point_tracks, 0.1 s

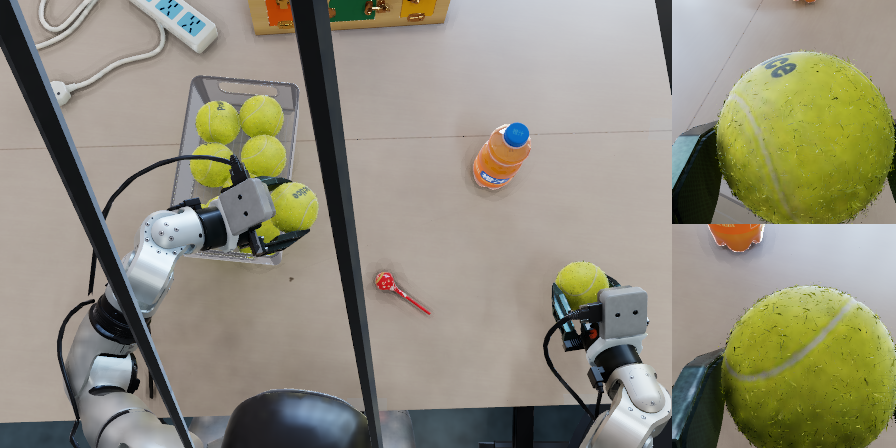R 315 80 845, -13 -73 68, 99 -13 4, 62. L -55 -20 836, 82 -22 52, 35 93 -15, 62. Camera 932, 0 -26 -97
0: (621.3, 368.4, 0.764)
1: (550.7, 291.1, 0.844)
2: (613.3, 282.2, 0.847)
10: (205.0, 229.5, 0.774)
11: (303.8, 238.4, 0.830)
12: (282.0, 178.5, 0.843)

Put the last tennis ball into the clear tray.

0: (593.7, 349.2, 0.774)
1: (526.9, 275.1, 0.850)
2: (574.0, 264.7, 0.855)
10: (193.8, 207.1, 0.772)
11: (288.7, 199.4, 0.835)
12: (266.2, 155.5, 0.842)
